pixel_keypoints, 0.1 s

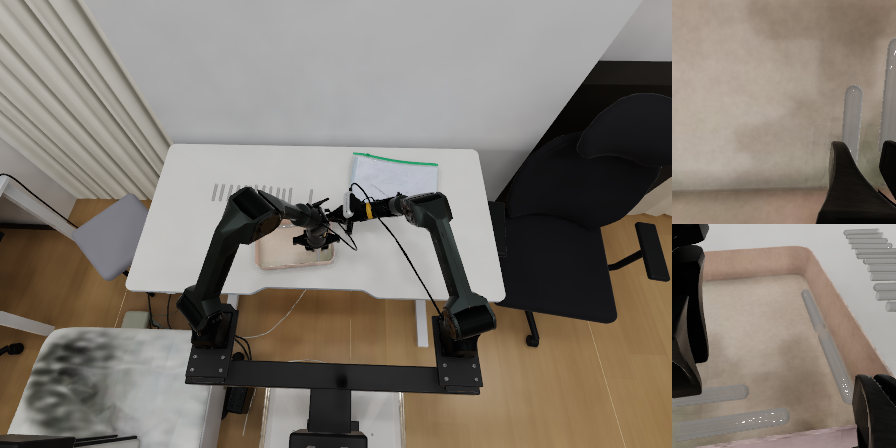R -24 -22 1202, -93 15 33, 3 -88 48, 4. L -62 77 1158, -2 40 92, 100 -6 5, 20. Camera 1106, -1 -47 -88

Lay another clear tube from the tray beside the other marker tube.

R527484503494496507494490503 L481516505486536504477537505
